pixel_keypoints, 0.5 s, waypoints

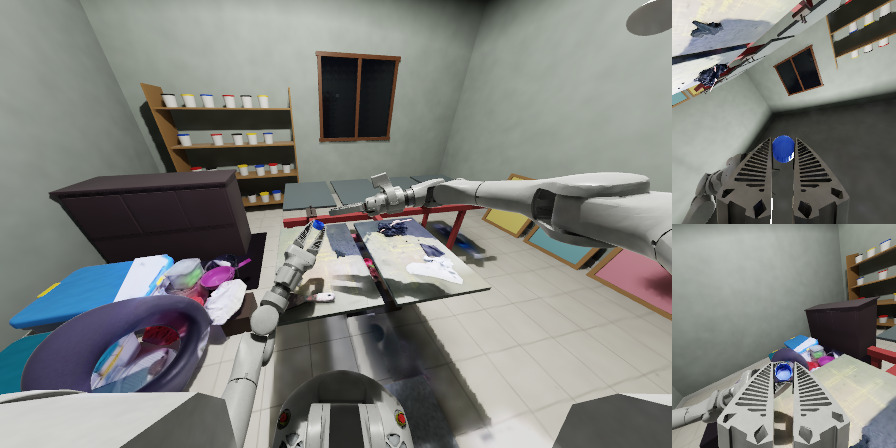R -6 -44 672, -97 18 18, 14 -22 97, 33. L -68 11 693, 38 -75 54, -87 -49 -8, 38. Base. Camera 590, 0 -86 -50

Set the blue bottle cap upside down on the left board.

R531472500497484508499480493 L466546504477501499488511511 B500500500
